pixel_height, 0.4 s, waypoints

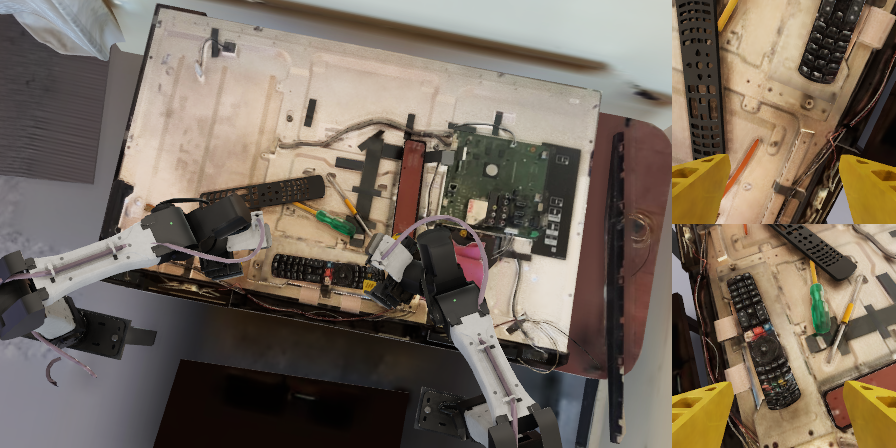R 82 1341 168, -61 73 31, 50 5 87, 73. L -192 1348 209, 27 96 6, 18 1 -98, 73. Camera 1471, 0 98 18, 100 0 0

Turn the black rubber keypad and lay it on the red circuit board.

R345271081506458508492 L274262080498537499492
